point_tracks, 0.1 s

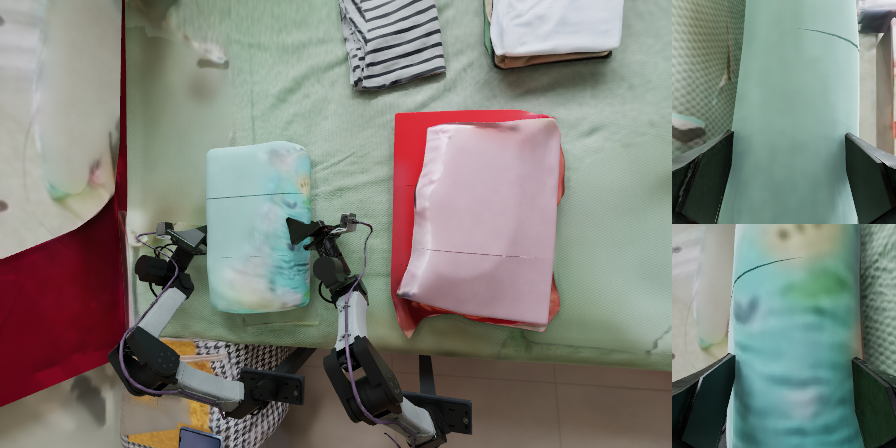R -98 -6 836, -45 -84 30, 48 6 87, 87. L -376 16 904, 51 -86 5, -6 -9 -99, 86. Camera 855, -26 -4 -97
0: (319.4, 259.3, 0.800)
1: (289.4, 220.6, 0.789)
2: (311.6, 223.1, 0.883)
10: (191.9, 263.1, 0.899)
11: (204.1, 227.7, 0.851)
12: (220.7, 230.3, 0.957)

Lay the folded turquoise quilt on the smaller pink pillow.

0: (310.3, 264.8, 0.772)
1: (276.9, 226.6, 0.762)
2: (301.7, 227.3, 0.855)
10: (190.8, 262.7, 0.867)
11: (205.6, 229.4, 0.812)
12: (223.2, 230.1, 0.919)
